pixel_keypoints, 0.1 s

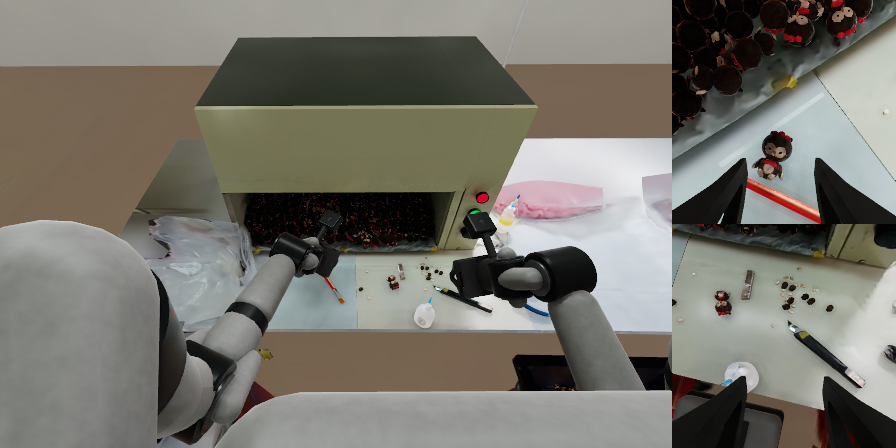R 258 102 662, -12 16 98, 98 -15 15, 48. L -21 88 844, 34 18 92, 83 40 -38, 42. Base. Camera 717, -1 -69 -72

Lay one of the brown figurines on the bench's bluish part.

R664575500611580499644571501 L472545503501559504483544501 B500500500
